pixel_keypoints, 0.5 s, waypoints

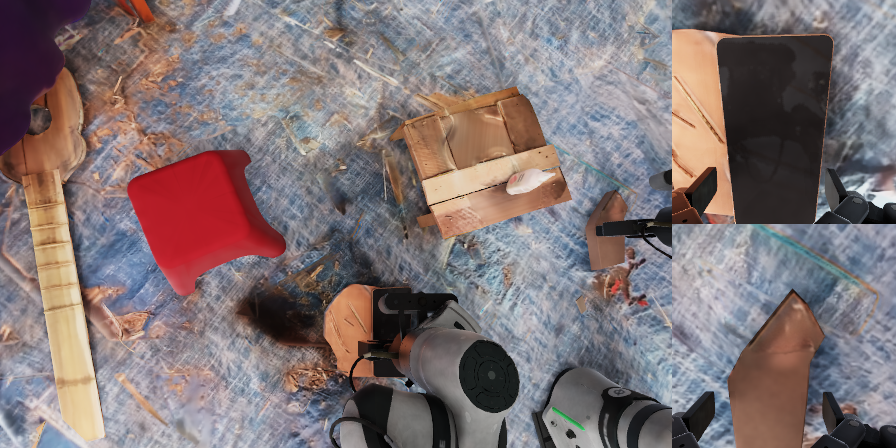R 583 15 812, -14 8 99, 99 1 14, 89. L 107 232 746, -15 20 97, 99 3 15, 89. Camera 772, 14 -8 -99

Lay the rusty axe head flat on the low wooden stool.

R824505527747512523792511523 L581688527583678524530680520
